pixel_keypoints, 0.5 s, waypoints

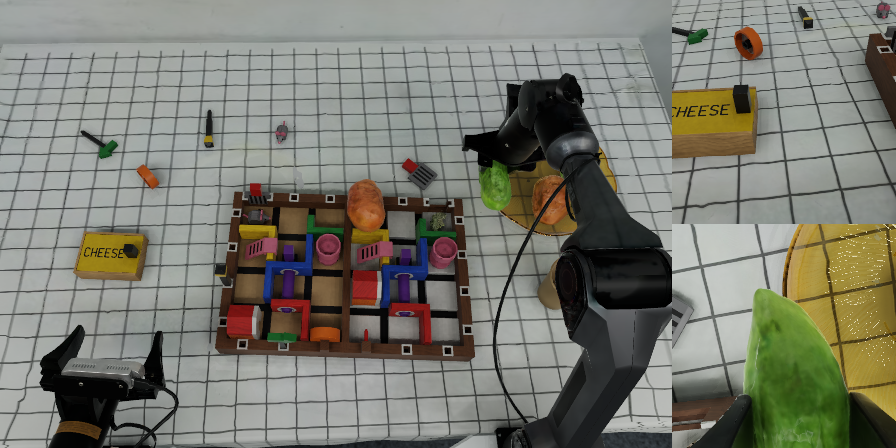R 268 -100 871, 0 25 97, 99 13 -4, 38. L -303 160 728, 4 -69 72, 100 9 4, 102. Camera 866, 2 -42 -91

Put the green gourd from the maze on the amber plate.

R707352585676397572687398574
